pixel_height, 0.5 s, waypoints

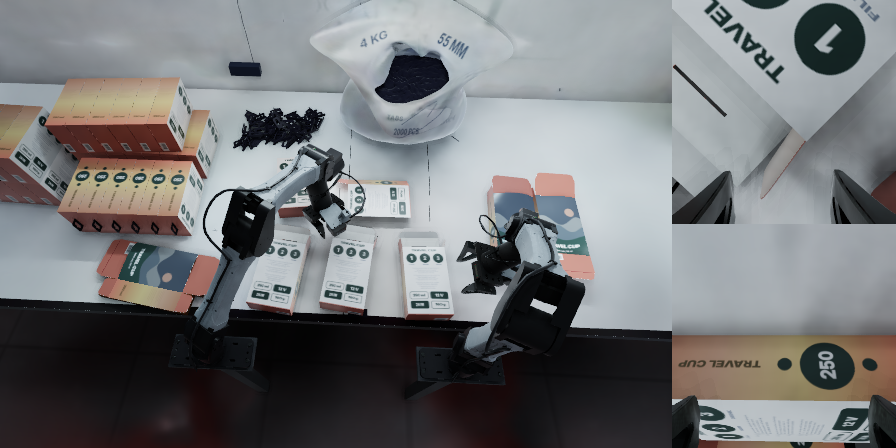R 328 908 365, -43 90 3, -2 2 -100, 84. L -22 939 517, 22 91 -34, -82 -2 -58, 49. Camera 987, 0 87 50, 100 1 0

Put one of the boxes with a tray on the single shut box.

R458281038496499501501 L330239019500485500489
